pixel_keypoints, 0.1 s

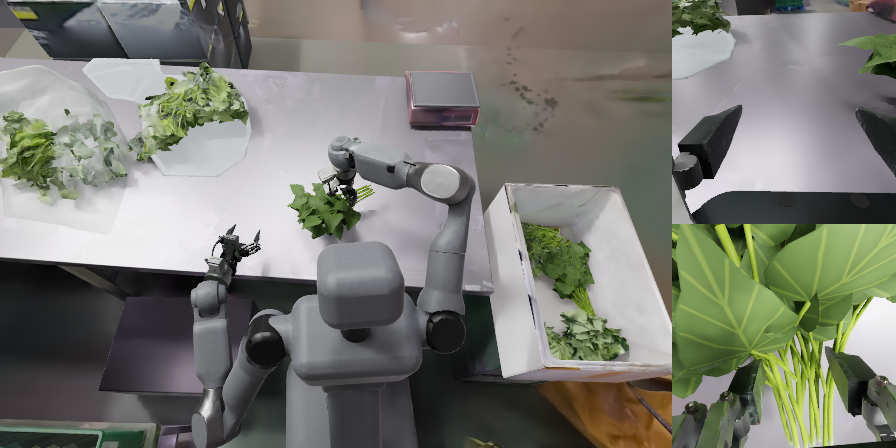R 46 -90 1368, 8 43 90, -45 -79 41, 49. L -310 14 1264, 20 -69 70, 98 19 -9, 88. Camera 1251, -1 -47 -88

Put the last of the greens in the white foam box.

R520443488525475493517458488 L399544500428510500397501500
